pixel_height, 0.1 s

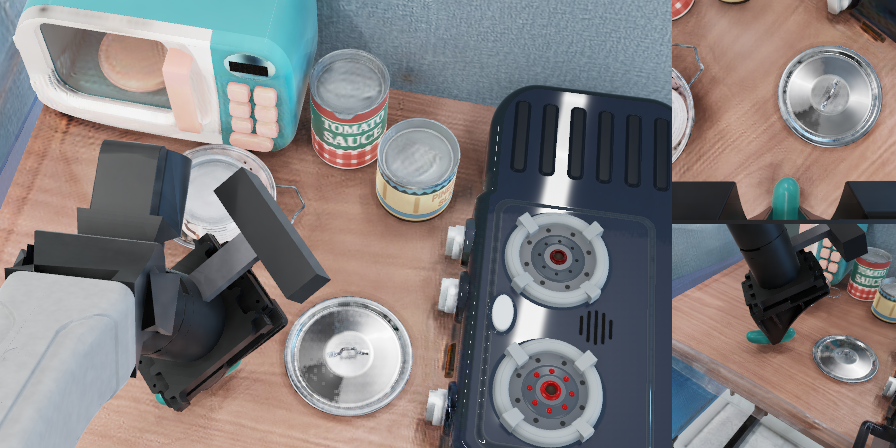R -102 766 294, 35 90 26, 54 4 -84, 18. Camera 793, 0 88 48, 100 0 0

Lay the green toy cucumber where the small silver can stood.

R198386020496500500482
